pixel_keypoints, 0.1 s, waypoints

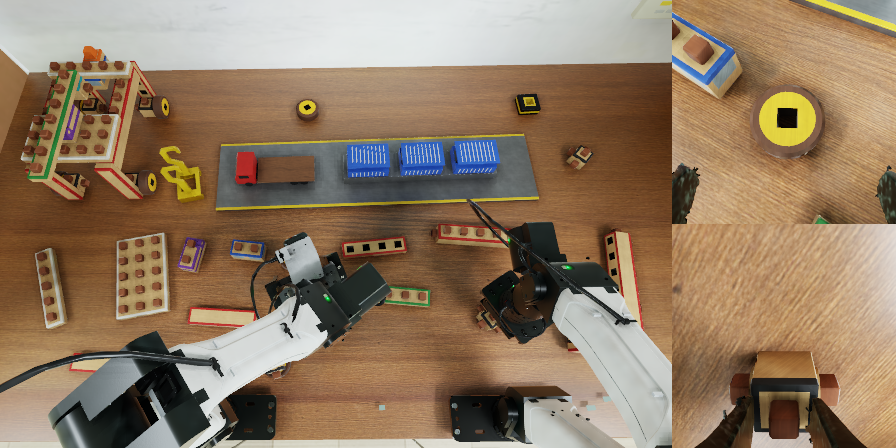R 291 161 726, 2 35 94, 54 79 -31, 27. L -66 86 741, -31 -31 90, 90 -41 17, 86. Camera 785, -1 -36 -93

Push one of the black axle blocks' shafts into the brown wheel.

R687617501656627495663640506 L482617499491550499437589499
